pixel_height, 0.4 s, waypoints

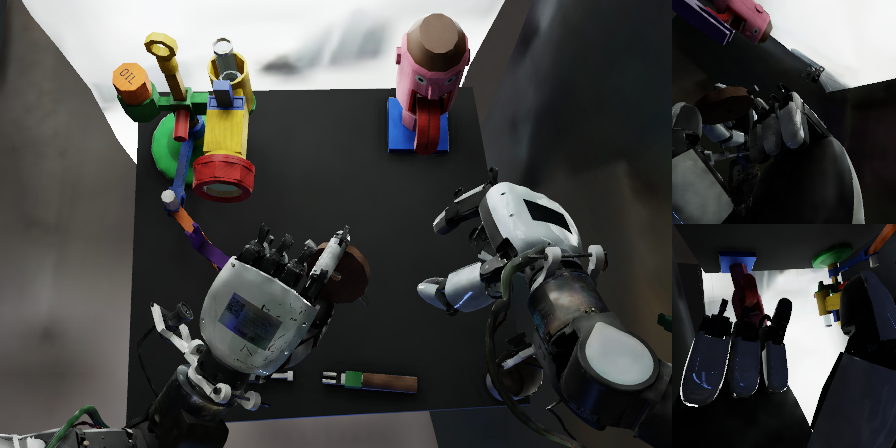R 112 682 237, -89 40 20, -26 -12 -96, 56, tips 40 107 64, 43 25 70, 24 70 -1, 38 69 -17, 50 68 -32. L -6 661 213, 73 52 43, 23 -79 57, 63, tips 20 -113 79, 21 -23 80, 20 -72 15, 37 -71 4, 53 -69 -8. Camera 854, 0 93 37, 100 0 0

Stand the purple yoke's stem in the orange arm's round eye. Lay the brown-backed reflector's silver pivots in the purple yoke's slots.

R440257174499501502506t500500500i500500500m500500500 L332276187500499499456t500500500i500500500
